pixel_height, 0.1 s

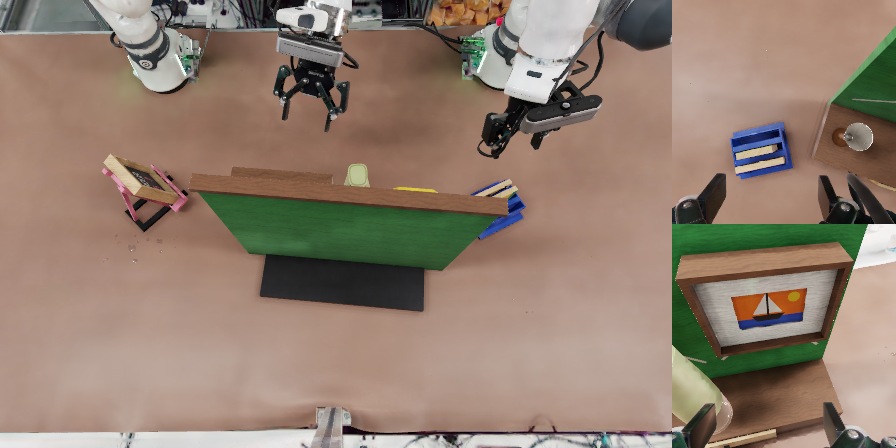R -76 715 475, -23 71 -66, -96 -4 29, 85. L 341 700 403, 11 95 -28, -97 5 -22, 75. Camera 1042, -1 94 34, 100 2 0

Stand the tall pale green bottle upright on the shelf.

R289123321514495496501 L514150343500500500501
